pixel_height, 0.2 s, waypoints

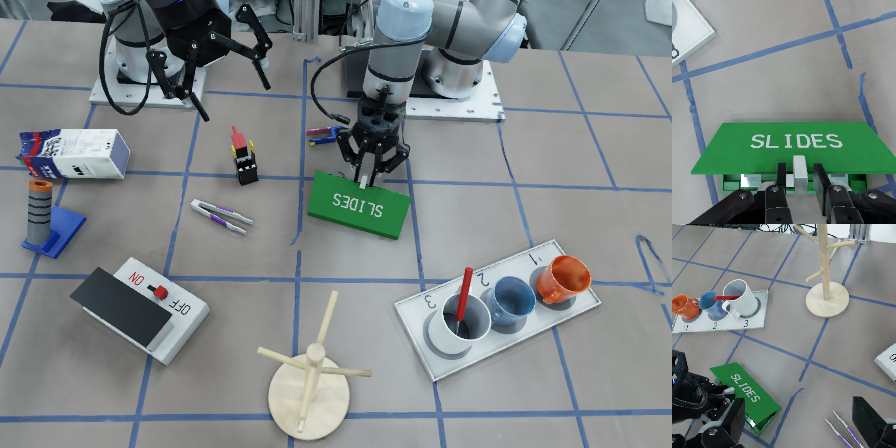R -98 436 438, 44 82 -38, -86 25 -45, 88. L 108 663 497, -7 97 -24, -96 0 27, 25. Camera 772, 7 86 51, 100 -8 0

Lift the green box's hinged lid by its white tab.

R238105336499500500500 L364180115514500496475
